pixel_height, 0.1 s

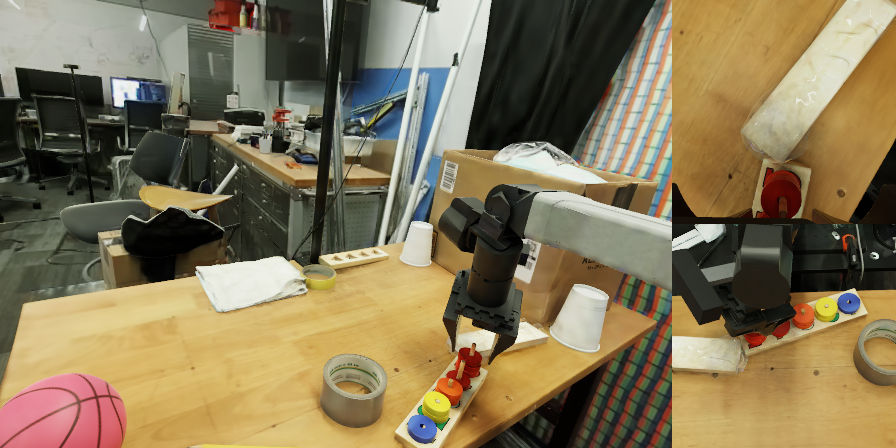R 250 350 481, 17 93 32, 89 -1 -45, 51. Camera 409, 3 32 95, 100 -10 0

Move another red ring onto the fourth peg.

R470354050499501501500
